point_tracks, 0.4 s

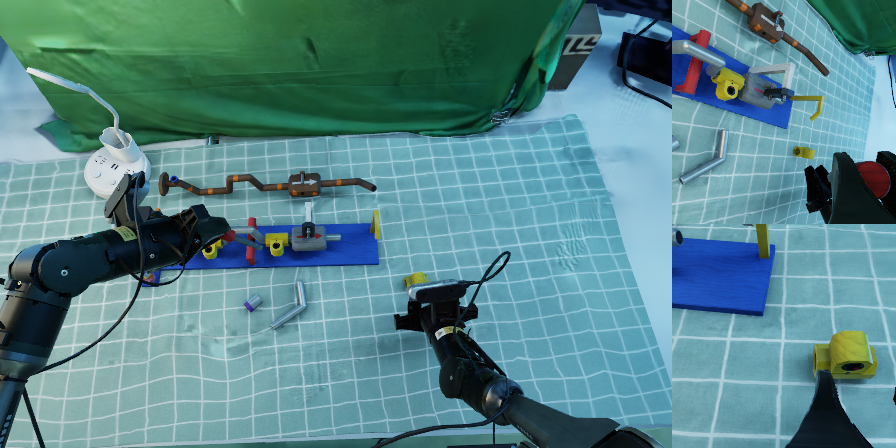R 165 131 874, -12 -42 90, 99 -12 7, 39. L -173 8 666, 56 -18 81, 65 -51 -56, 18. Camera 902, 2 -43 -90
0: (445.0, 334.1, 0.766)
1: (408.5, 295.8, 0.871)
2: (439.4, 291.7, 0.876)
10: (139.3, 248.3, 0.568)
11: (221.8, 223.1, 0.655)
12: (208.5, 236.4, 0.676)

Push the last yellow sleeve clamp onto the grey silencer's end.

0: (442.4, 325.3, 0.782)
1: (406.6, 288.9, 0.888)
2: (437.5, 284.9, 0.892)
10: (139.3, 248.0, 0.568)
11: (219.0, 225.8, 0.659)
12: (211.2, 233.7, 0.672)
